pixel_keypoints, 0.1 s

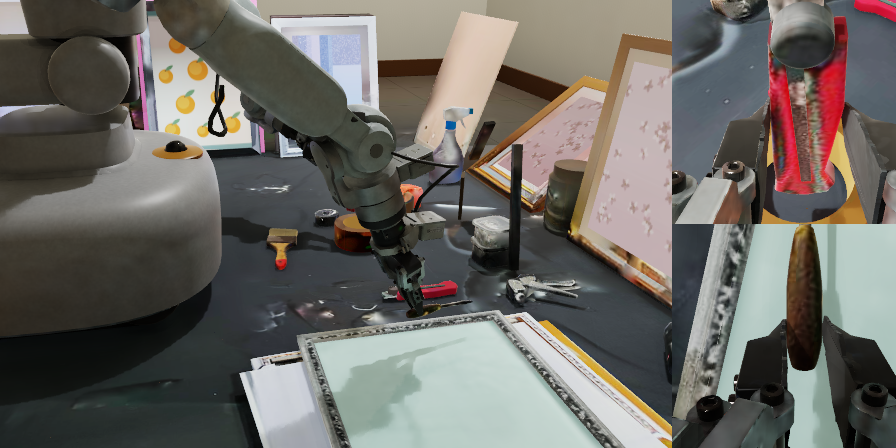R 123 128 990, 32 80 51, 45 34 -83, 15. L 33 -111 1441, 71 65 -29, -60 34 -73, 30. Camera 600, 0 -93 -38

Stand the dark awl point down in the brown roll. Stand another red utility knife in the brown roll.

R558533500577620494583629506 L482380497516431505521427489
